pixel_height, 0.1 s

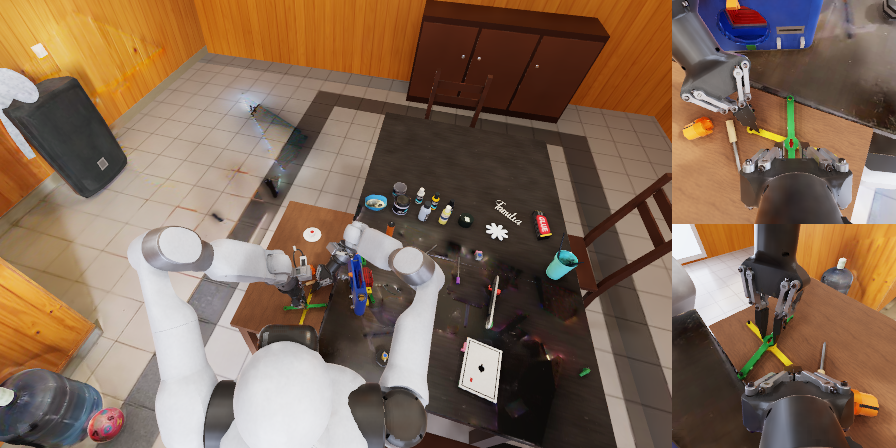R -69 1149 597, -58 71 -41, -59 -1 81, 0. L -88 1136 537, 26 97 3, 10 0 -100, 23. Camera 1162, 2 77 63, 100 -2 0

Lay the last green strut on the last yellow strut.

L306307019500500500477
